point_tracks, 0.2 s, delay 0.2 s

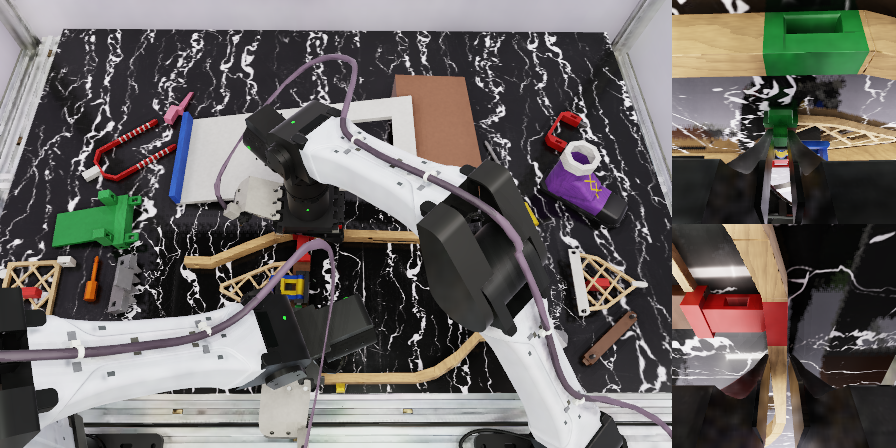R -5 14 783, -1 46 89, 2 -89 46, 13. L -56 138 712, -1 21 98, -100 -2 -1, 10. Camera 724, 1 -45 -89
0: (333.8, 194.1, 0.677)
1: (332.9, 242.4, 0.776)
2: (333.4, 223.6, 0.791)
10: (291.1, 318.8, 0.595)
11: (286.9, 320.2, 0.712)
12: (307.8, 320.7, 0.712)

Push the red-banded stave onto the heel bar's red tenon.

0: (333.5, 195.6, 0.675)
1: (332.9, 239.9, 0.777)
2: (333.2, 228.5, 0.786)
10: (291.2, 318.8, 0.595)
11: (290.4, 320.4, 0.712)
12: (304.3, 320.7, 0.712)
